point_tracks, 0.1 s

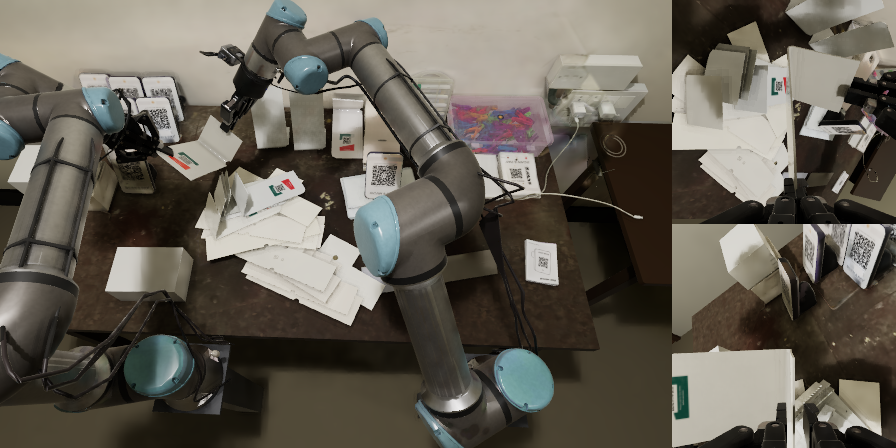R -265 -243 992, -55 58 60, 35 -50 79, 17. L -370 -155 882, 70 33 63, 62 -72 -31, 3. Camera 1055, -1 -46 -89
0: (248.8, 86.9, 0.919)
1: (224.0, 127.4, 0.977)
2: (232.4, 122.8, 1.006)
10: (108.8, 126.5, 0.806)
11: (169.4, 149.0, 0.879)
12: (164.2, 157.1, 0.886)

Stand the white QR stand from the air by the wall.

0: (249.8, 78.4, 0.900)
1: (224.3, 120.1, 0.958)
2: (232.9, 115.5, 0.987)
10: (105.1, 121.8, 0.795)
11: (166.5, 145.5, 0.867)
12: (161.9, 152.8, 0.874)
